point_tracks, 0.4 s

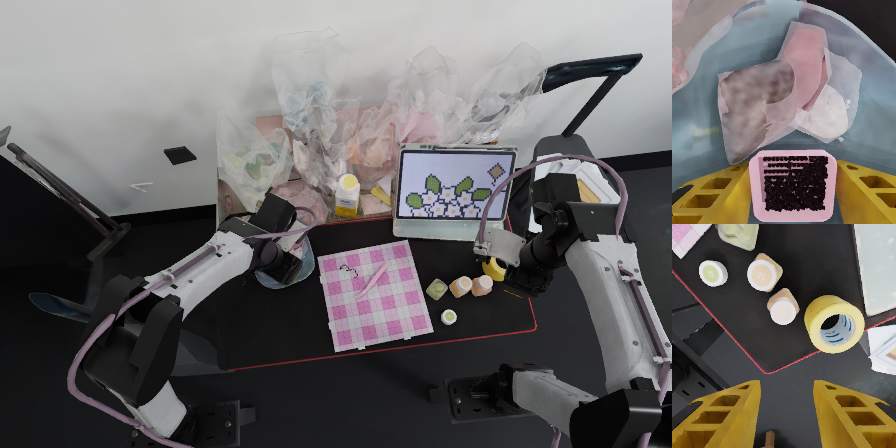R 334 92 754, 2 38 92, 42 -84 34, 35. L -125 86 903, 11 25 96, 84 50 -22, 51. Camera 882, -1 -39 -92
0: (545.6, 253.3, 0.643)
1: (512.2, 287.2, 0.744)
2: (520.2, 260.8, 0.763)
10: (264.9, 253.1, 0.787)
11: (292.7, 271.2, 0.895)
12: (267.0, 254.5, 0.910)

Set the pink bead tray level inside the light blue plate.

0: (545.5, 253.2, 0.643)
1: (512.1, 287.2, 0.744)
2: (520.2, 260.7, 0.763)
10: (264.7, 253.2, 0.787)
11: (291.1, 270.4, 0.896)
12: (268.4, 255.5, 0.910)
